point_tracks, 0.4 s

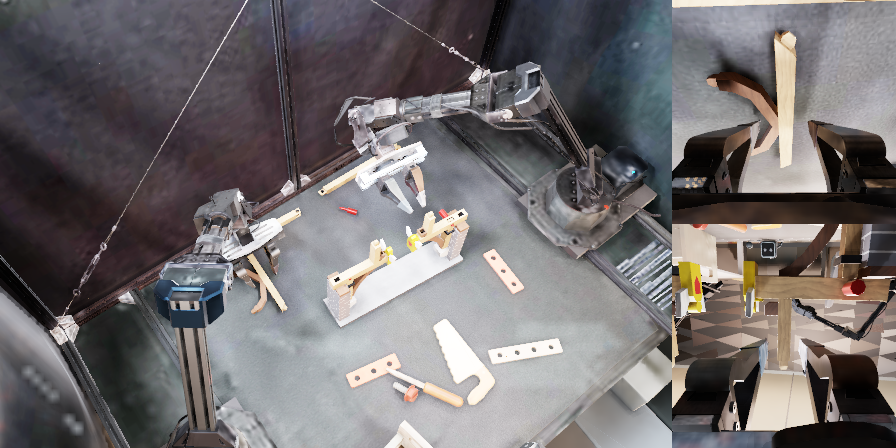R 156 -39 1209, 49 81 -30, 86 -42 27, 24. L -158 112 1326, 21 70 68, 84 -48 24, 46. Camera 1215, 0 -52 -86
0: (384.0, 156.4, 1.245)
1: (406.3, 208.8, 1.203)
2: (424.8, 199.6, 1.215)
10: (245.5, 237.9, 1.245)
11: (276.2, 268.5, 1.334)
12: (249.5, 283.9, 1.319)

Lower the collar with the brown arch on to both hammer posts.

0: (384.0, 156.4, 1.245)
1: (406.1, 208.9, 1.203)
2: (425.1, 199.4, 1.215)
10: (245.7, 240.3, 1.247)
11: (276.3, 271.2, 1.336)
12: (249.5, 286.6, 1.319)
